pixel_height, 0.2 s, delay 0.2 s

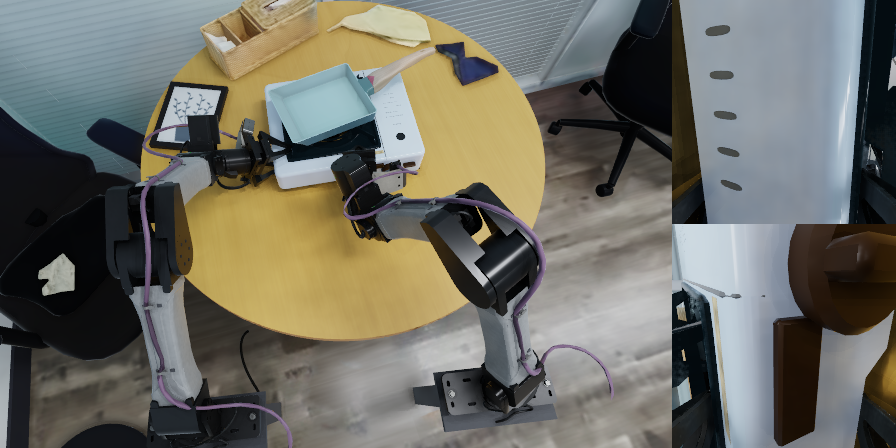R 42 758 481, 0 50 86, 9 86 -50, 71. L -137 762 502, 82 44 37, 44 -90 8, 71. Camera 813, -1 92 40, 100 1 0

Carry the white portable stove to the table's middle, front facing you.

R360164058500499500515 L281157055499499500515
